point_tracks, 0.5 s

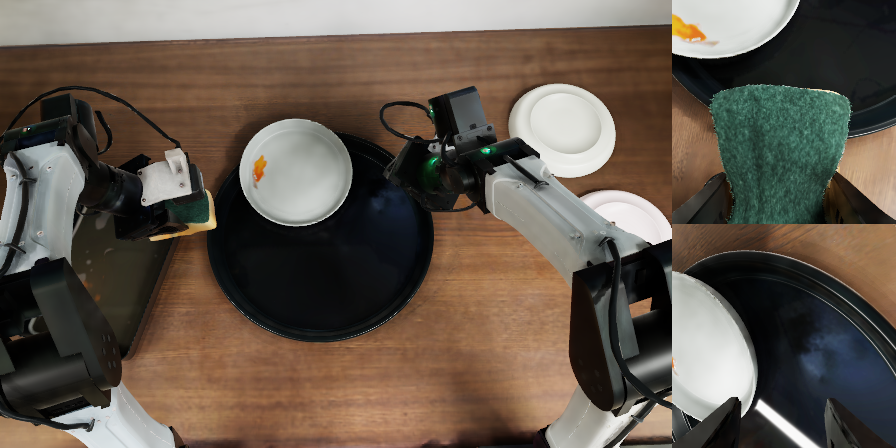R 97 -68 900, -41 0 91, 80 49 36, 42. L -228 -16 852, 48 22 85, 24 90 -36, 46. Camera 905, 0 -37 -93
0: (445.9, 172.6, 0.790)
1: (384.3, 168.2, 0.888)
2: (415.3, 189.3, 0.911)
10: (110.0, 190.8, 0.750)
11: (180.3, 233.6, 0.840)
12: (173.9, 192.4, 0.864)

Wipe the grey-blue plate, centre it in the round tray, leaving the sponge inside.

0: (412.8, 165.3, 0.822)
1: (354.9, 173.1, 0.919)
2: (388.3, 187.8, 0.942)
10: (110.1, 190.6, 0.749)
11: (180.2, 232.7, 0.840)
12: (174.0, 193.4, 0.863)
